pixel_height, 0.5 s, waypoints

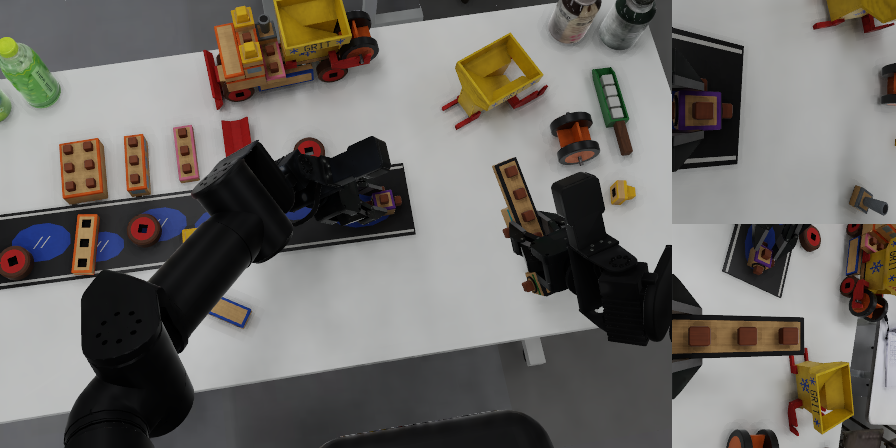R 263 943 300, -25 74 62, 92 -1 39, 31. L 59 1074 385, 64 76 13, 19 0 -98, 31. Camera 1113, 0 95 31, 100 0 0

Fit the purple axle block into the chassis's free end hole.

R529228170500500500469 L383223062499462500469
